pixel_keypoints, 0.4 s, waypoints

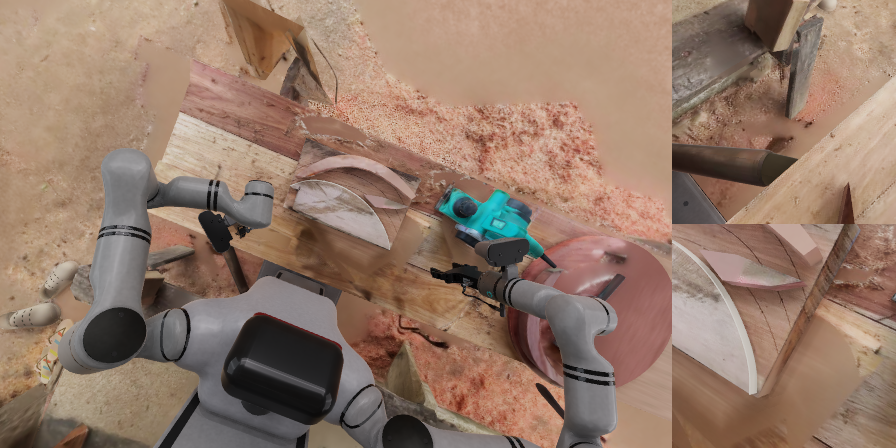R 280 116 760, -30 -7 95, 95 -14 29, 62. L -297 -5 871, -45 12 88, -44 -89 -10, 64. Camera 908, 0 10 -99

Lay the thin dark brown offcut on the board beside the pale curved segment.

R646586500595572499624563501 L408488524394476521408517521
